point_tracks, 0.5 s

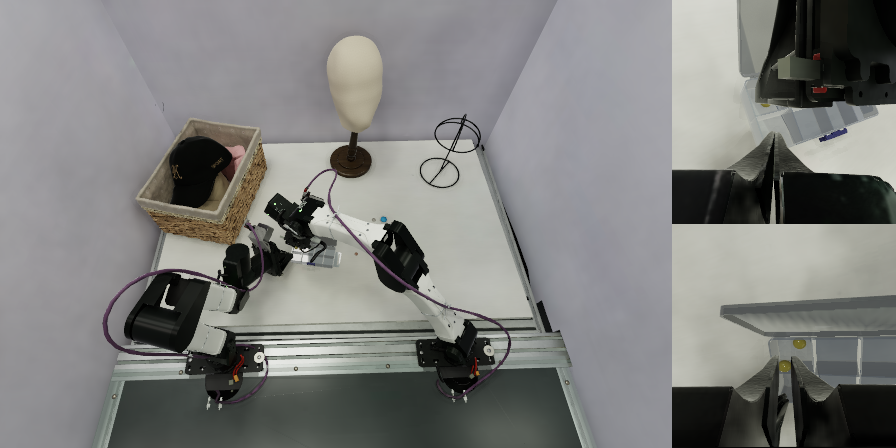R -118 59 1029, -8 12 99, 94 34 3, 10. L -141 94 1006, 59 -46 66, 79 20 -57, 0. Camera 945, 0 -53 -85
0: (296.2, 240.5, 0.910)
1: (293.0, 241.5, 1.028)
2: (302.3, 244.8, 1.029)
10: (259.6, 277.8, 0.927)
11: (291.7, 256.1, 1.001)
12: (286.9, 254.4, 1.012)

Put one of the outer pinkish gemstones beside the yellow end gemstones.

0: (306.3, 231.9, 0.869)
1: (300.4, 234.9, 0.988)
2: (314.6, 240.4, 0.987)
10: (258.9, 280.1, 0.932)
11: (290.3, 259.5, 1.011)
12: (285.5, 258.1, 1.022)
